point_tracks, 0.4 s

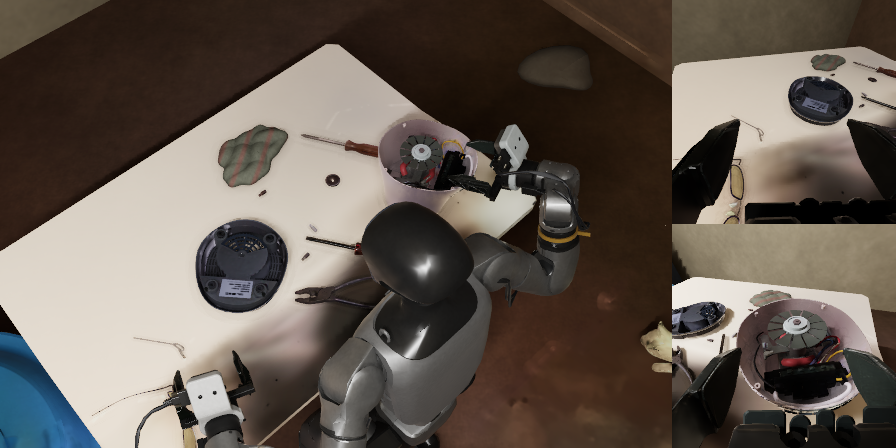R 225 -109 1280, -85 -22 47, 47 -73 50, 82. L -194 216 1095, -32 -64 70, 94 -32 14, 82. Camera 1210, 0 -52 -85
0: (530.4, 175.0, 1.223)
1: (452.5, 182.1, 1.255)
2: (474.6, 142.4, 1.305)
10: (224.6, 434.3, 1.011)
11: (239.6, 355.7, 1.102)
12: (174.6, 379.2, 1.088)

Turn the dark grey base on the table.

0: (534.2, 176.2, 1.221)
1: (456.0, 182.8, 1.253)
2: (478.3, 143.3, 1.304)
10: (223.9, 424.7, 1.023)
11: (228.4, 353.5, 1.112)
12: (193.8, 364.1, 1.106)
